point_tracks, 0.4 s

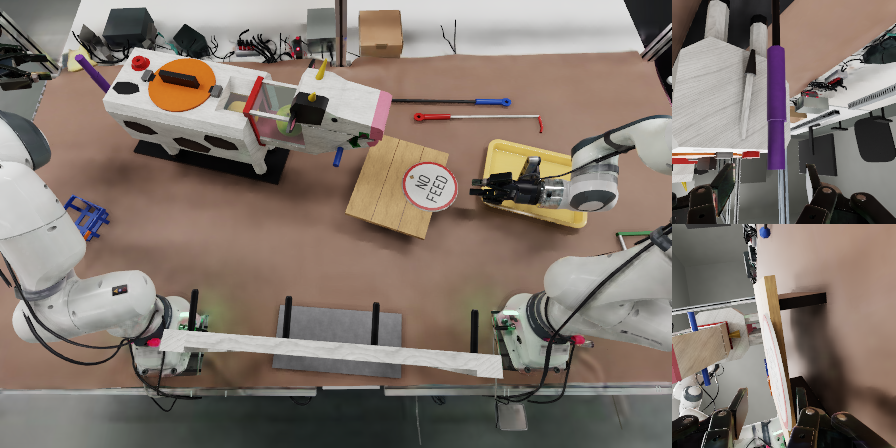R 424 -110 1024, -95 -11 28, 19 50 85, 40. L -774 -420 891, 83 -22 51, -42 -85 32, 59. Camera 1040, -2 -35 -94
0: (518.0, 191.2, 0.990)
1: (476.2, 181.9, 0.998)
2: (473.1, 193.6, 1.049)
10: (-16.5, 65.2, 0.829)
11: (43.1, 56.0, 0.903)
12: (47.5, 76.8, 0.878)

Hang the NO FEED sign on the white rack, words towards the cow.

0: (510.5, 198.7, 1.008)
1: (471.2, 186.6, 1.008)
2: (466.8, 195.7, 1.063)
10: (-16.6, 65.1, 0.829)
11: (43.0, 56.0, 0.903)
12: (47.4, 76.7, 0.878)
